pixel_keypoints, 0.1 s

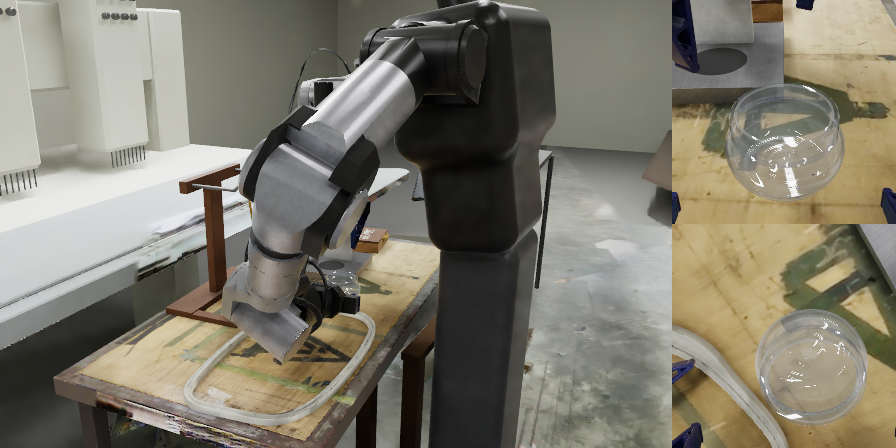R -3 47 1150, -4 95 29, 79 -15 59, 89. L -14 127 1110, 33 -7 94, 94 10 -32, 96. Camera 497, 0 -95 -30

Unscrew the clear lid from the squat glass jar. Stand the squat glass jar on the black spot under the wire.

R502450500479546502520532499 L469620500523607499463595501
